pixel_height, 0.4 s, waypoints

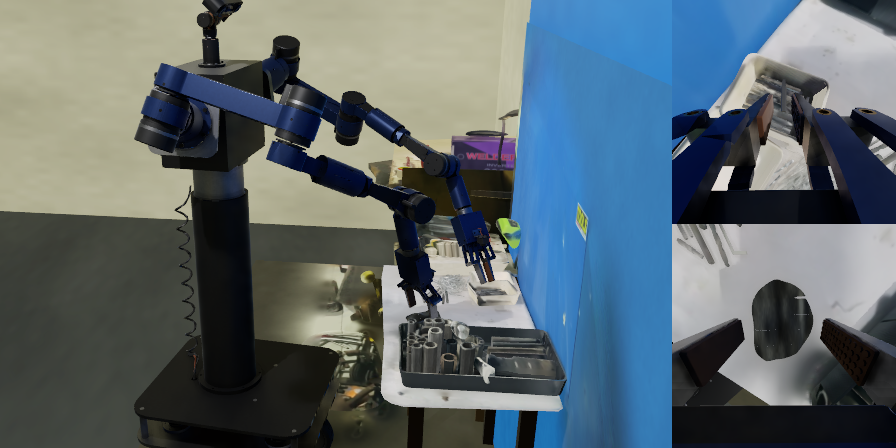R 221 821 1599, 22 96 15, 56 0 -83, 74. L 409 792 1747, 28 83 -48, -86 0 -50, 19. Base. Camera 851, 0 34 94, 100 0 0

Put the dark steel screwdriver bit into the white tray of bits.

R424304050501500500502 L485270079500500500501 B500500500
